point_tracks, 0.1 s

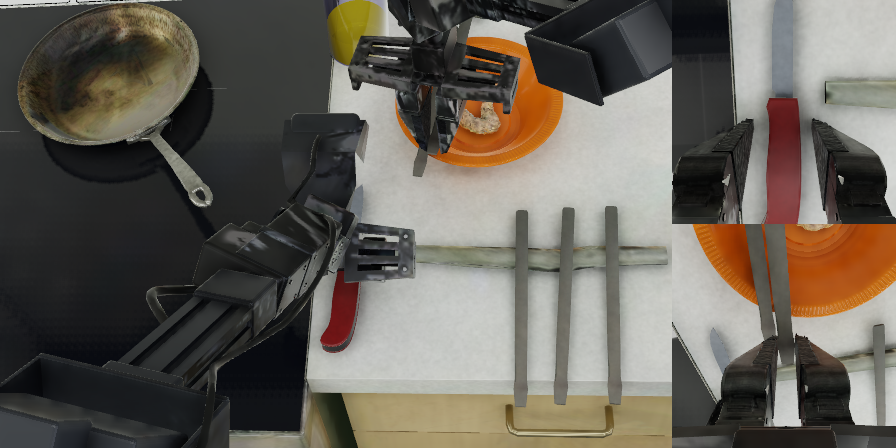R 95 -80 967, 13 54 83, 94 20 -28, 12. L 11 43 975, 16 11 98, 99 2 -16, 41. Camera 854, -13 -53 -84
0: (427.6, 55.2, 0.868)
1: (418.9, 137.8, 0.972)
2: (451.1, 143.7, 0.963)
10: (327.0, 258.7, 0.858)
11: (379.1, 269.3, 0.970)
12: (316.5, 267.8, 0.980)

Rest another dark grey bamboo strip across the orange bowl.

0: (432.1, 57.7, 0.870)
1: (429.1, 140.2, 0.972)
2: (449.4, 143.7, 0.967)
10: (321.9, 248.4, 0.834)
11: (375.7, 261.1, 0.947)
12: (311.9, 259.4, 0.956)
